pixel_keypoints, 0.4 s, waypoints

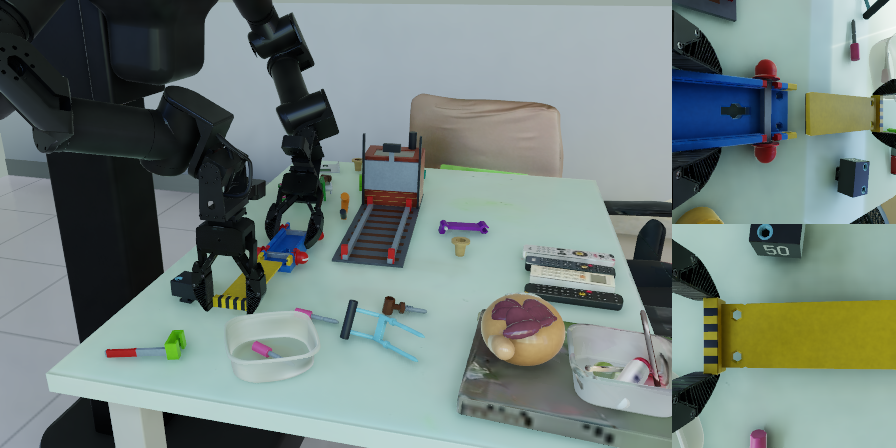R -179 141 1062, -1 94 35, 97 10 -23, 68. L -98 39 1351, -17 91 -37, -97 -9 23, 68. Camera 556, 0 -93 -37

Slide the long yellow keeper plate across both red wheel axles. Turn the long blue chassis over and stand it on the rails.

R394527508385622503410627512 L465453500444525497465529504
